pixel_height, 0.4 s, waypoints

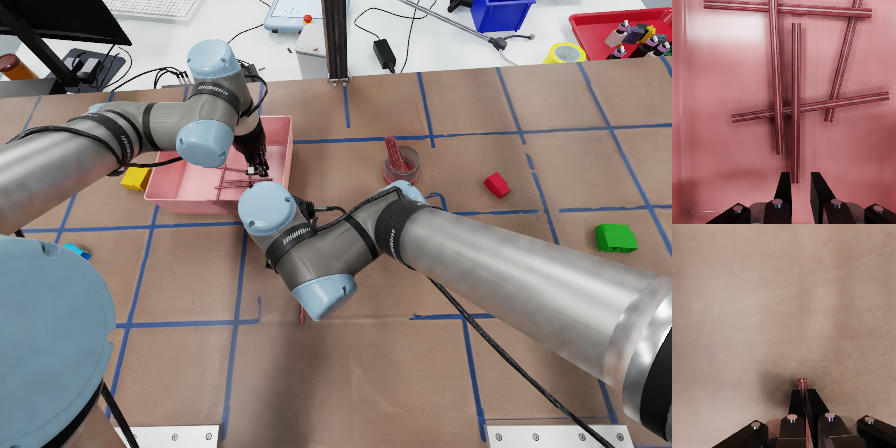R -113 684 195, 1 100 0, 100 -1 2, 5. L -217 651 446, 0 100 0, -1 0 100, 15. Camera 704, -5 91 41, 100 5 0

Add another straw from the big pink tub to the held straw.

R302271019500500500498 L265172049500500500501
